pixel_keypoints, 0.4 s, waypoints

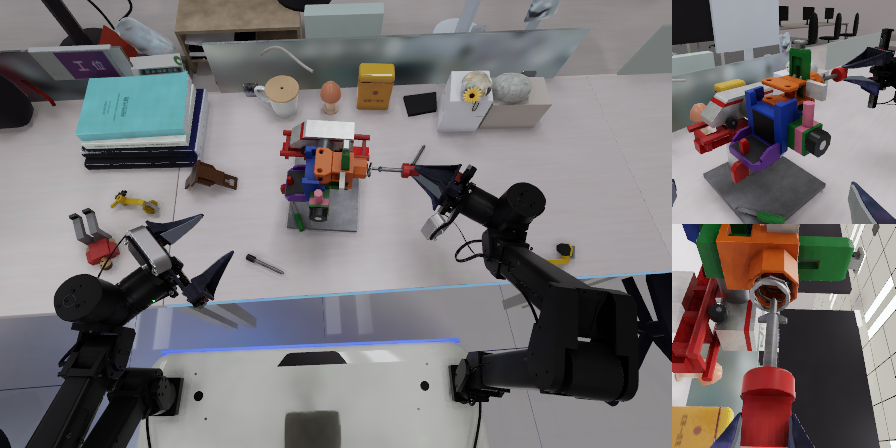R 161 -99 673, -84 -50 19, 2 -39 -92, 24. L -206 22 578, 74 -62 27, 67 69 -27, 86. Camera 793, 1 -39 -92

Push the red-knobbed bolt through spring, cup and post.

R634470502577428485579420518 L313591500396555499358486501
